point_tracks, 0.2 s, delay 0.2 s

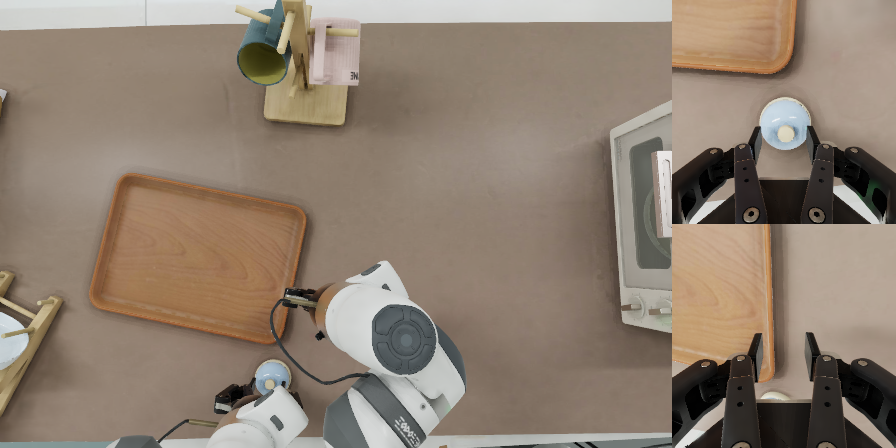R -43 125 785, -34 2 94, 92 22 32, 38. L -120 286 804, 2 -5 100, 99 13 -1, 50. Camera 881, -1 -9 -100
0: (334.1, 308.1, 0.672)
1: (294.9, 294.3, 0.776)
2: (326.5, 300.0, 0.795)
10: (254.1, 419.7, 0.684)
11: (287.5, 389.7, 0.803)
12: (248.1, 384.3, 0.804)

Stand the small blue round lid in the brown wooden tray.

0: (335.3, 308.1, 0.672)
1: (295.9, 294.2, 0.776)
2: (327.7, 300.0, 0.794)
10: (254.1, 419.7, 0.685)
11: (286.4, 389.4, 0.804)
12: (249.4, 384.5, 0.805)
